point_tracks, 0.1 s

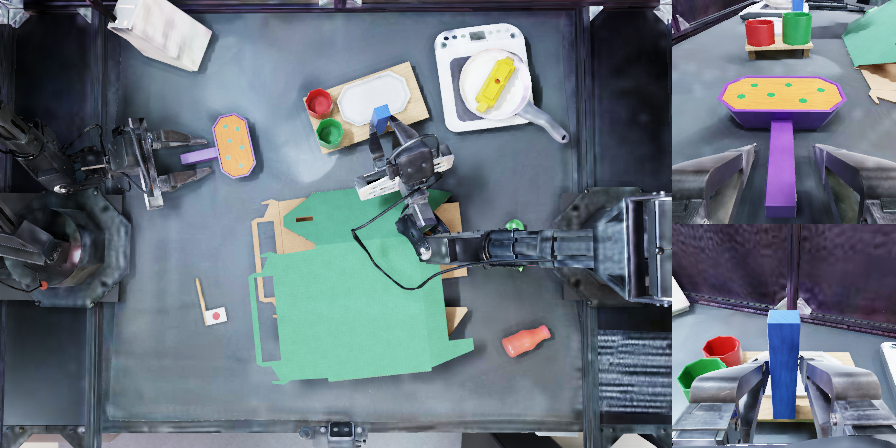R 73 -159 765, -33 -89 30, 94 -34 1, 22. L -234 -119 846, 92 -19 33, 22 97 -5, 43. Camera 852, -1 -4 -100
0: (410.3, 189.6, 0.729)
1: (369.4, 127.9, 0.765)
2: (394.2, 119.0, 0.765)
10: (129.7, 166.8, 0.807)
11: (206.3, 173.6, 0.845)
12: (198.8, 139.0, 0.848)

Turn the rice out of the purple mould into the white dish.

0: (413.2, 187.7, 0.706)
1: (377.6, 121.8, 0.742)
2: (389.8, 117.4, 0.742)
10: (131.0, 166.6, 0.811)
11: (207.0, 173.9, 0.851)
12: (200.0, 139.9, 0.854)
